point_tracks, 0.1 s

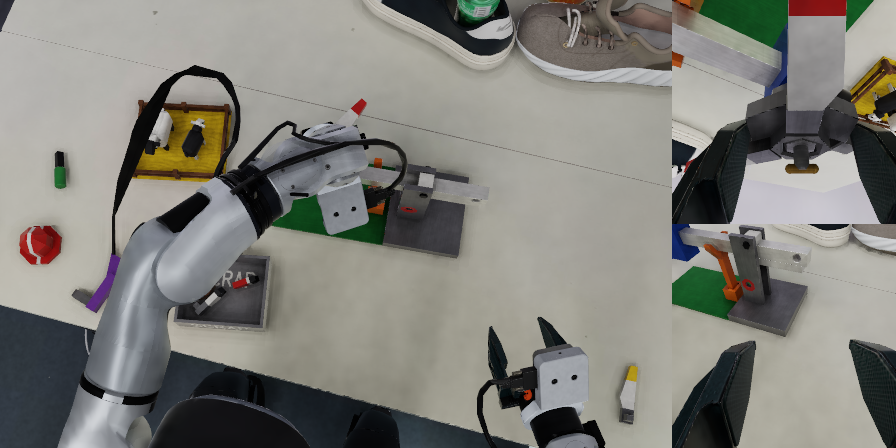R 205 121 796, -19 -77 61, 98 -18 7, 54. L -24 -83 853, -13 -7 99, -95 30 -11, 56. Camera 947, 0 -29 -96
0: (559.1, 432.6, 0.722)
1: (486.8, 338.0, 0.793)
2: (549.7, 325.2, 0.798)
10: (328.5, 152.4, 0.735)
11: (286.4, 164.8, 0.849)
12: (345.9, 146.3, 0.857)

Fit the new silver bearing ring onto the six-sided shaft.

0: (559.3, 432.5, 0.722)
1: (486.6, 338.0, 0.793)
2: (549.8, 325.0, 0.798)
10: (328.5, 152.4, 0.735)
11: (289.7, 163.8, 0.850)
12: (342.7, 147.4, 0.857)
